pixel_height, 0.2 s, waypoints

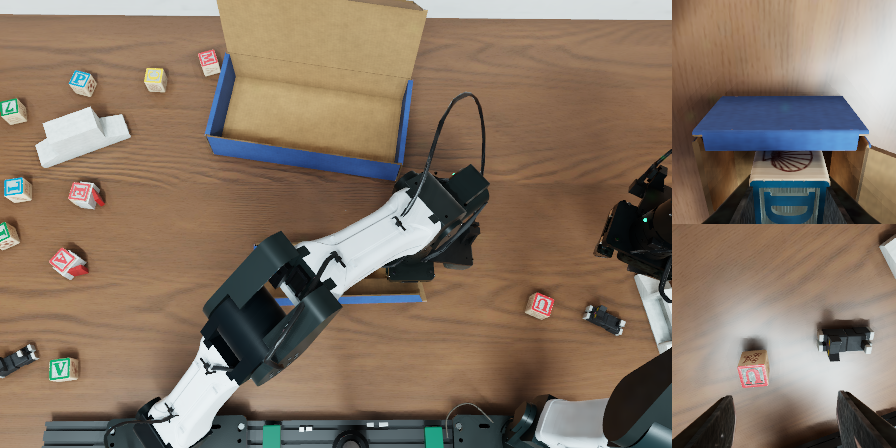R 412 749 207, 0 100 0, 90 0 -44, 49. L 125 861 228, -1 100 0, 2 0 -100, 30. Camera 903, 2 95 32, 100 -2 0

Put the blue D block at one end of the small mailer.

R617257154501501500501 L407260034499500500489
